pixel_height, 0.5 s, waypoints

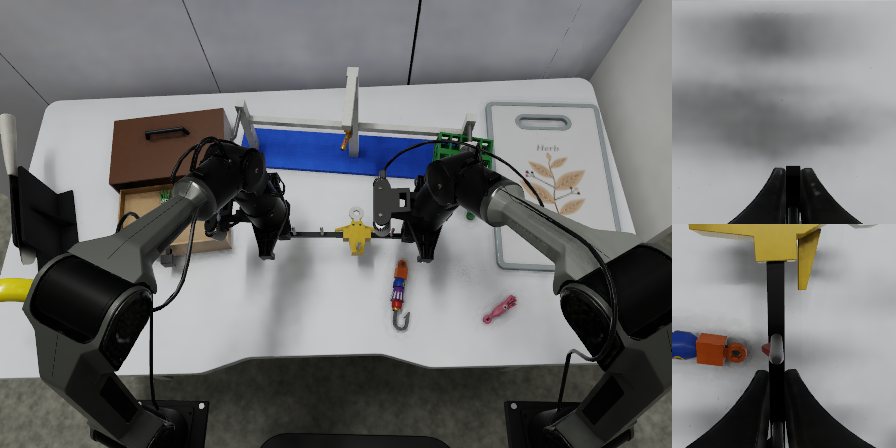R 92 768 311, -24 97 0, 3 1 100, 7. L -125 756 315, 16 99 0, 2 0 100, 7. Camera 844, -4 92 40, 100 4 0

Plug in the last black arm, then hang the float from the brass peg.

R409234078500500500517 L282232087500500501493
